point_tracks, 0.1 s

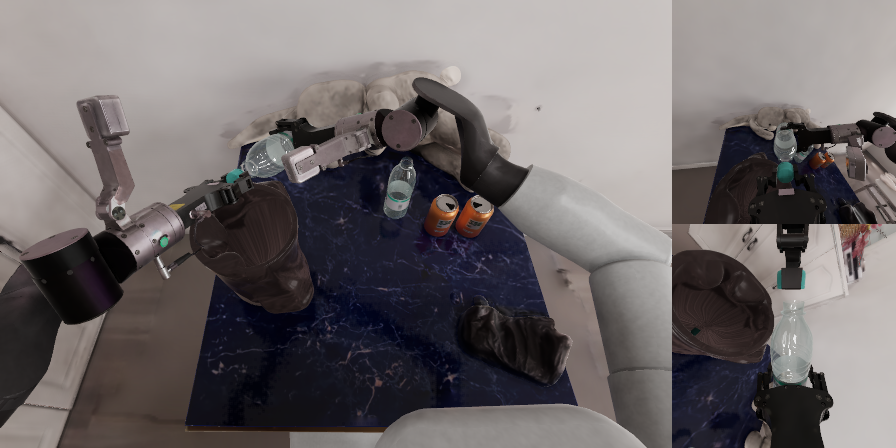R -96 -141 663, -81 2 58, -31 -87 -39, 62. L -161 -68 557, 39 -48 78, 89 -1 -45, 30. Camera 823, 0 -53 -85
0: (336.6, 138.2, 0.592)
1: (292.3, 169.0, 0.678)
2: (276.5, 127.5, 0.647)
10: (177.1, 216.3, 0.463)
11: (246.0, 179.7, 0.545)
12: (221.9, 181.6, 0.568)

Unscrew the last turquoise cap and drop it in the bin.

0: (336.5, 138.2, 0.592)
1: (288.5, 159.2, 0.670)
2: (280.5, 138.4, 0.655)
10: (177.7, 216.0, 0.460)
11: (239.4, 179.6, 0.549)
12: (229.7, 180.3, 0.558)
